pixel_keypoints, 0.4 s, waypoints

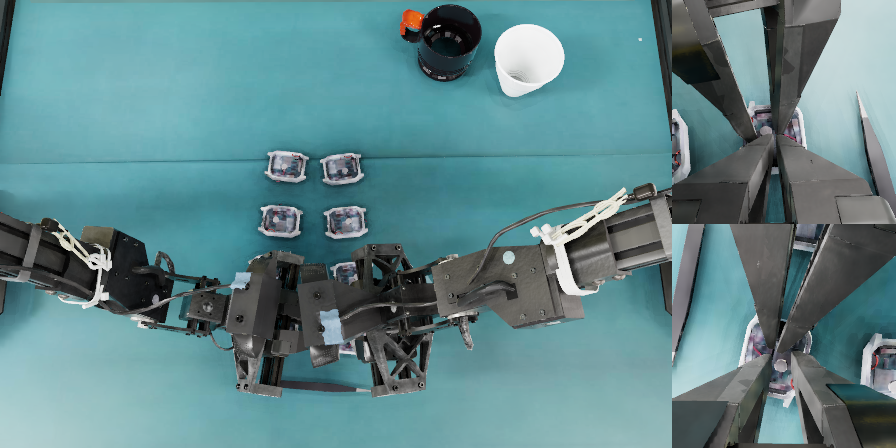R 22 121 759, -41 31 86, -14 -95 28, 7. L 0 124 758, 90 25 36, -15 95 -27, 0. Camera 783, -1 -28 -96

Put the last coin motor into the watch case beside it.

R575627470521690469515634475 L398630483499676485502650485
